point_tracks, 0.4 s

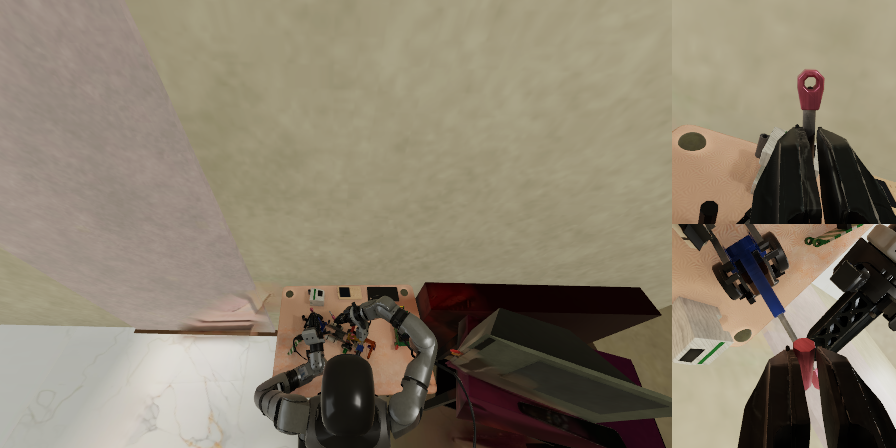R 4 355 975, -70 41 58, -53 24 -81, 9. L -86 350 1012, -14 -81 57, 96 -25 -12, 5. Camera 1145, 2 -64 -77
0: (361.7, 313.1, 0.905)
1: (339.2, 317.8, 0.987)
2: (334.9, 322.1, 0.964)
10: (316.8, 348.9, 0.945)
11: (316.8, 314.5, 1.011)
12: (310.6, 315.9, 1.014)

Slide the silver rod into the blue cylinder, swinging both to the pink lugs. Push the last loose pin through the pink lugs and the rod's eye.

0: (369.2, 324.7, 0.889)
1: (350.0, 328.9, 0.980)
2: (347.4, 333.1, 0.966)
10: (318.8, 352.2, 0.955)
11: (319.6, 317.6, 1.016)
12: (314.6, 318.3, 1.018)
